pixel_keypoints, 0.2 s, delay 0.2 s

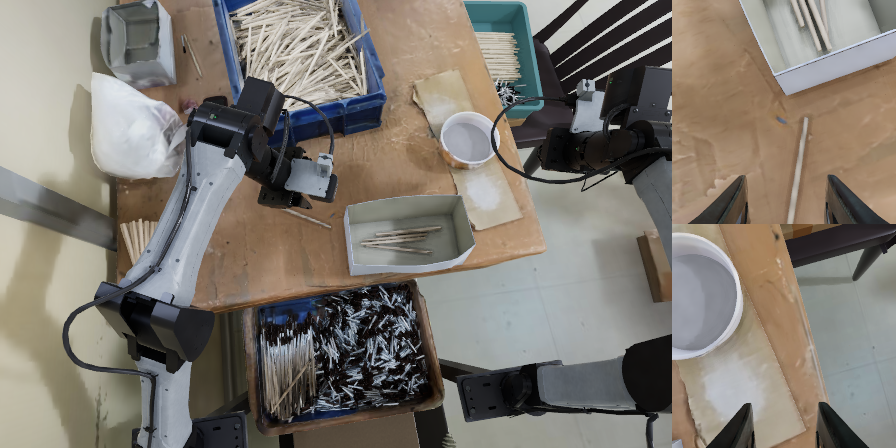R 390 -129 659, 5 -17 98, 99 11 -3, 32. L -51 -54 668, 48 29 83, -22 95 -21, 40. Camera 760, 0 -29 -96

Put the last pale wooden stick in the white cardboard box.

R756391500700392500726396500 L413415563450481551462434547
